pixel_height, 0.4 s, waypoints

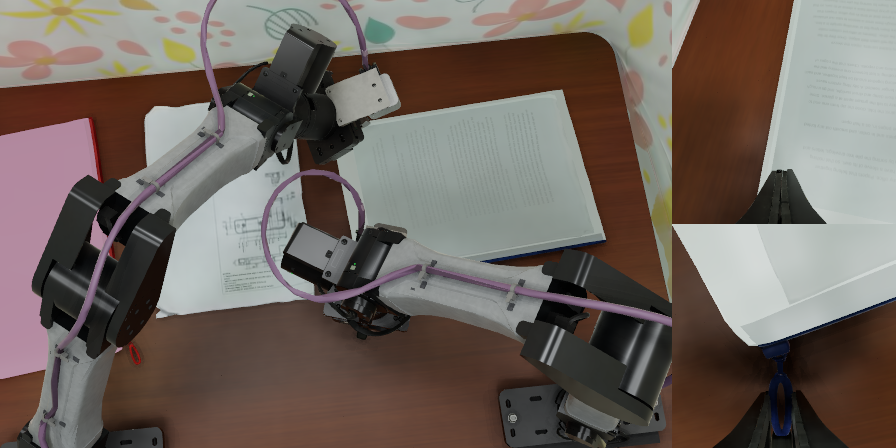R 41 993 148, 0 100 -1, 98 -1 -20, 10. L 33 958 393, 59 77 25, 34 4 -94, 0. Camera 1018, 0 97 25, 100 0 0

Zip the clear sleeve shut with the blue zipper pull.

R361303020500509500490 L360133027496499502500
